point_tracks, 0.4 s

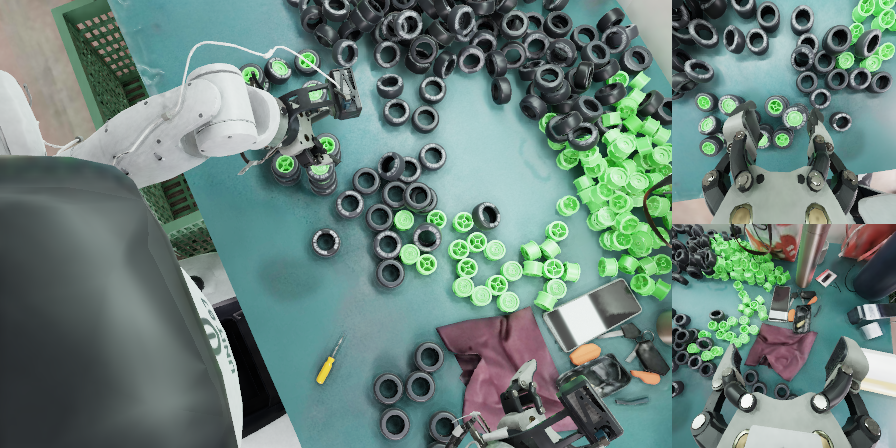R 299 235 763, 69 -32 65, 55 81 -18, 120. L -16 -138 941, 54 2 84, 25 95 -19, 65. Camera 1029, 0 -20 -98
0: (519.1, 454.5, 0.684)
1: (530.2, 356.2, 0.775)
2: (596.1, 448.4, 0.750)
10: (280.8, 127.5, 0.840)
11: (333.0, 163.6, 0.933)
12: (319.9, 115.8, 0.949)

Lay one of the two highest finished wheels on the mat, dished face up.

10: (279.2, 138.5, 0.849)
11: (328.7, 174.4, 0.944)
12: (316.0, 127.5, 0.960)
